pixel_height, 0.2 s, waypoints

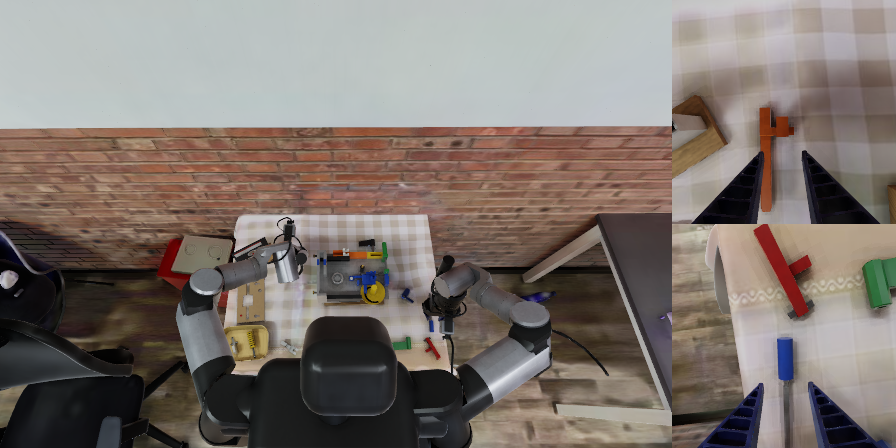R 354 1252 242, -2 95 -30, -100 0 9, 39. L -163 1222 490, -3 86 50, 100 3 0, 33. Camera 1296, 0 89 45, 100 0 0

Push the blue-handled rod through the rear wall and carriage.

R433320037501500500499 L293252074500500500499
